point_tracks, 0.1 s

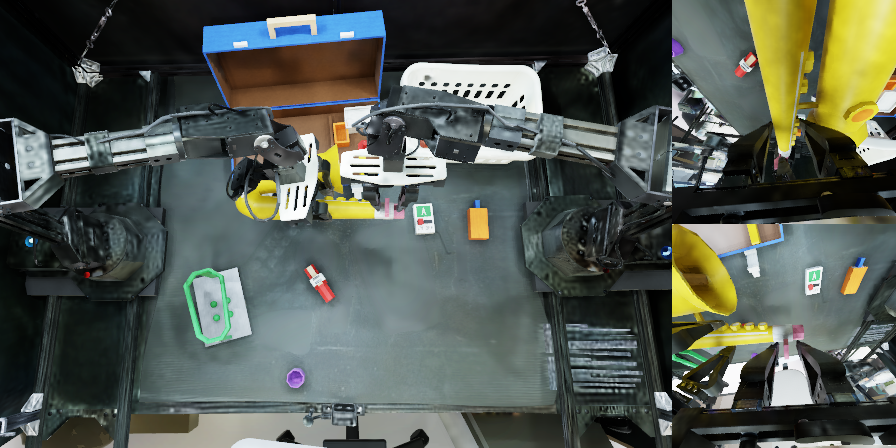R 87 -31 680, 6 46 89, 99 5 -10, 25. L -13 -31 715, 35 40 85, 5 -91 41, 39. Camera 860, -2 -22 -98
0: (393.1, 162.7, 0.573)
1: (375.1, 204.9, 0.682)
2: (402.7, 206.1, 0.677)
10: (298.9, 170.6, 0.613)
11: (329.3, 191.1, 0.727)
12: (327.3, 221.4, 0.703)

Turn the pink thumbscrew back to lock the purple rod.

0: (392.7, 166.4, 0.573)
1: (374.9, 208.0, 0.681)
2: (401.9, 208.7, 0.678)
10: (298.9, 170.7, 0.613)
11: (329.0, 193.9, 0.725)
12: (327.4, 218.5, 0.705)
